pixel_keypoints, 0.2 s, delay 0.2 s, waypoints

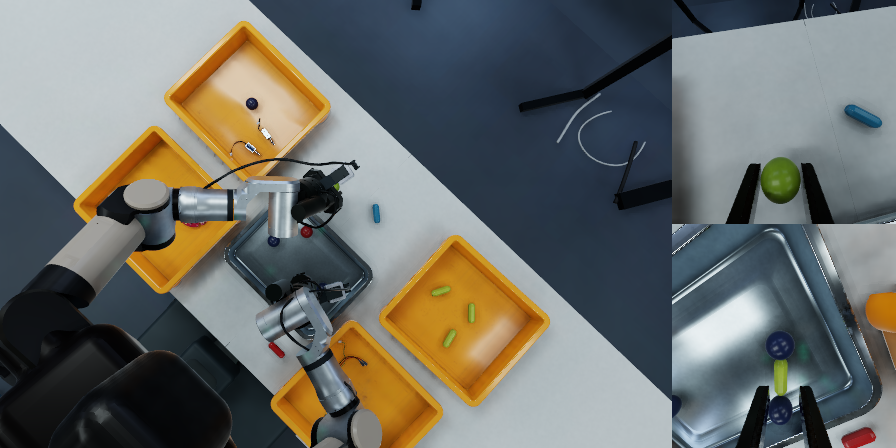R -71 186 1119, 10 3 100, 27 96 -5, 25. L -9 -96 1133, 43 -24 87, 55 83 -4, 33. Camera 1190, 0 -5 -100

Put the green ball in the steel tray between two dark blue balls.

R481621461483588466490631465 L469465470497462473487440473
